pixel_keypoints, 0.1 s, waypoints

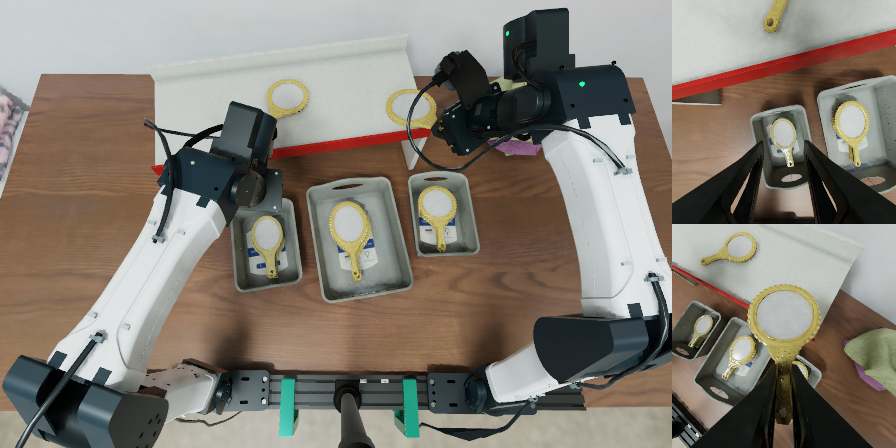R 172 -158 601, -37 -11 92, 79 -56 25, 17. L -136 -58 650, -2 -5 100, 100 6 2, 43. Camera 792, 1 -34 -94

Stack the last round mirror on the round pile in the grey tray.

R678385450618395471628389462 L401391458441409461409399468
